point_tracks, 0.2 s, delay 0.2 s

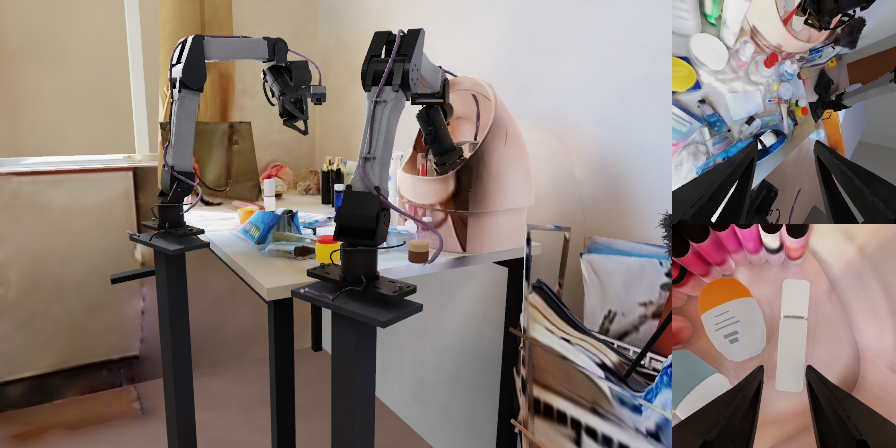R 287 -88 1231, 43 89 18, -1 20 -98, 43. L -82 -259 1359, 48 80 -37, 5 -45 -89, 56. Camera 305, 0 -98 -20
0: (438.9, 139.2, 1.209)
1: (456.0, 184.4, 1.262)
2: (462.0, 188.0, 1.200)
10: (283.8, 91.3, 1.404)
11: (304.3, 114.5, 1.325)
12: (304.2, 132.8, 1.393)

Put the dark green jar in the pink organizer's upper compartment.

0: (409.6, 117.2, 1.187)
1: (427.1, 164.5, 1.241)
2: (433.5, 166.6, 1.179)
10: (283.8, 91.3, 1.404)
11: (304.3, 114.4, 1.325)
12: (304.3, 132.8, 1.393)
